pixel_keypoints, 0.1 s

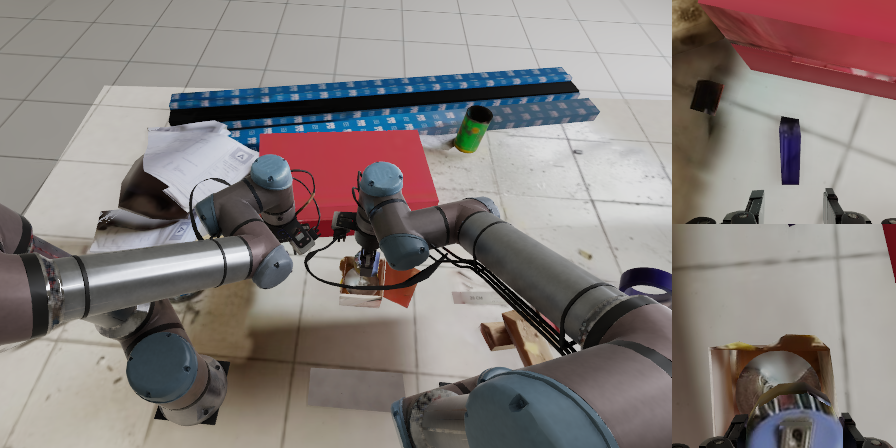R 77 93 932, -2 57 82, 16 -81 57, 64. L -132 74 970, -2 58 82, 96 -21 17, 44. Camera 939, 2 -57 -82

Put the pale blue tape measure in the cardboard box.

R536528499531577512532554487 L445503500460538499439545501
